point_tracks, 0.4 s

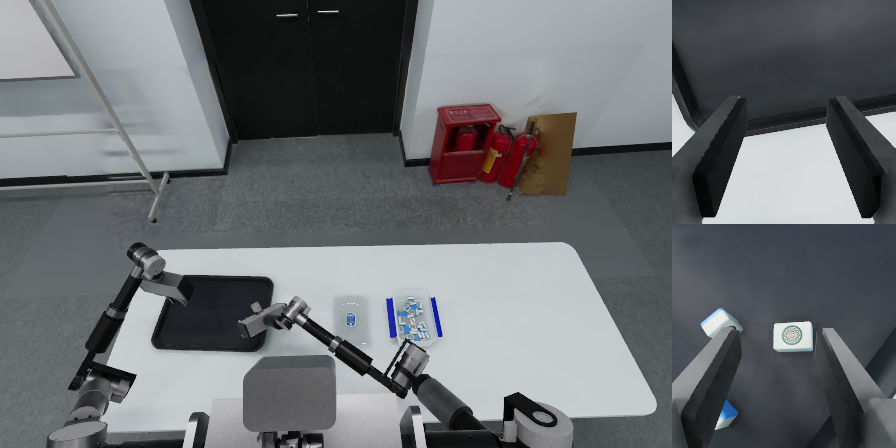R -296 331 1278, -50 16 85, 79 -32 53, 30. L -515 255 1177, 2 62 79, 97 17 -16, 32. Camera 1258, -2 -63 -78
0: (264.1, 319.3, 1.176)
1: (246.4, 320.3, 1.265)
2: (259.3, 313.8, 1.292)
10: (164.3, 283.8, 1.083)
11: (186.1, 303.3, 1.173)
12: (171.8, 300.0, 1.181)

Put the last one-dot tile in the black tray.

0: (279.1, 315.3, 1.117)
1: (261.5, 314.9, 1.212)
2: (275.6, 311.9, 1.234)
10: (163.0, 283.7, 1.083)
11: (185.0, 303.2, 1.173)
12: (170.8, 300.0, 1.181)
